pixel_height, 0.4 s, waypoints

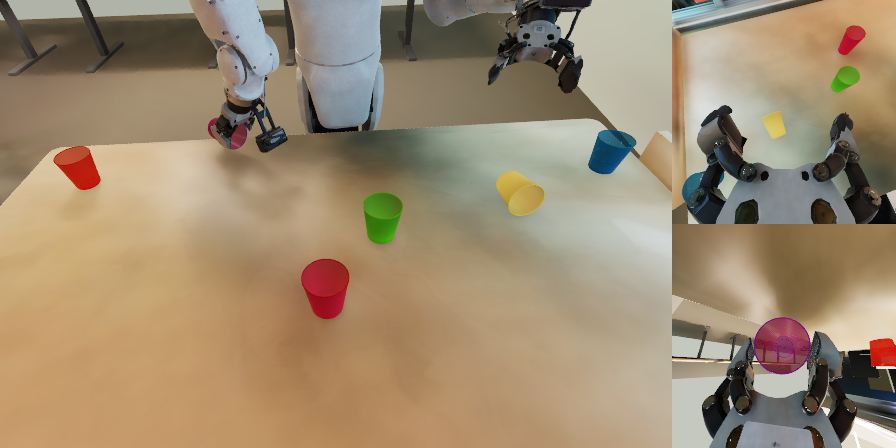R -268 495 827, -35 88 32, -66 1 -75, 78. L 330 302 637, -21 54 -82, -97 1 26, 120. Camera 552, -2 70 71, 100 3 0

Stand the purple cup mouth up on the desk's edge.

R210128094474507493477
